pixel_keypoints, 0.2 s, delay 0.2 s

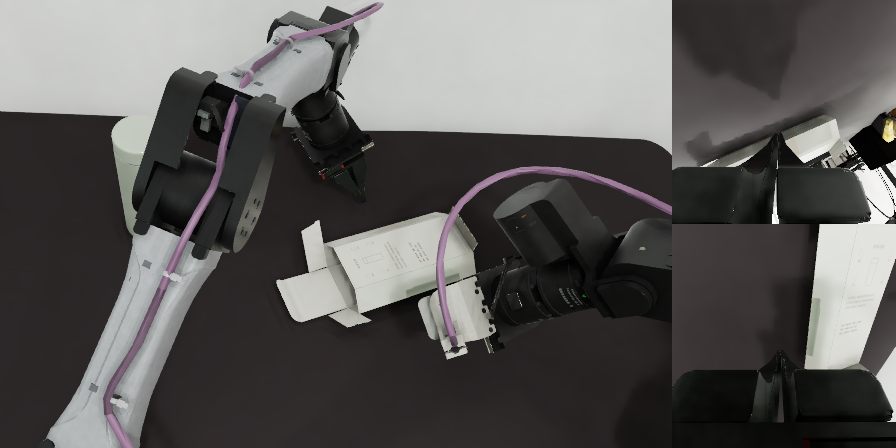R 158 102 746, -59 31 75, -32 -94 14, 0. L 30 -45 857, 30 55 78, 87 -49 1, 0. Camera 687, 17 -59 -79

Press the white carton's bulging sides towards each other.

R700609515622656512616632513 L504372515537448514525459514
